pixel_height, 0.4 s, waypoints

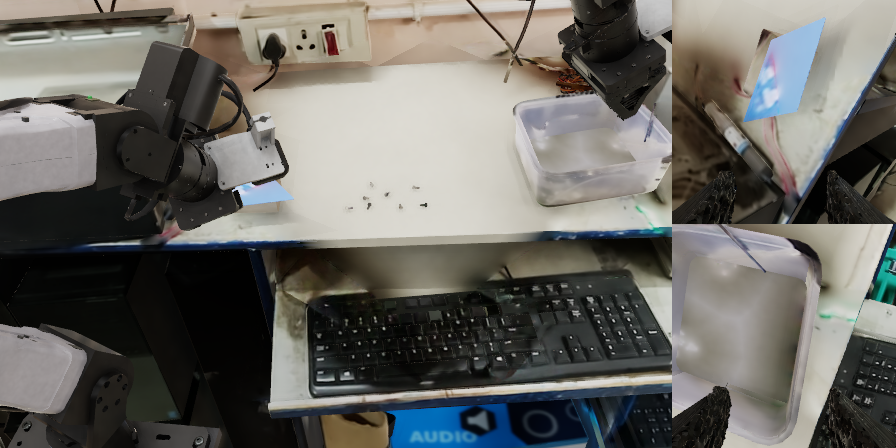R 295 387 618, 37 90 23, 28 14 -95, 50. L -179 436 561, 3 72 69, 31 65 -69, 46. Camera 556, -6 67 74, 100 8 0

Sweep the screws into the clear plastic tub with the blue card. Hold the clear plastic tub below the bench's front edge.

R609105158499523497497 L225184106519522514491
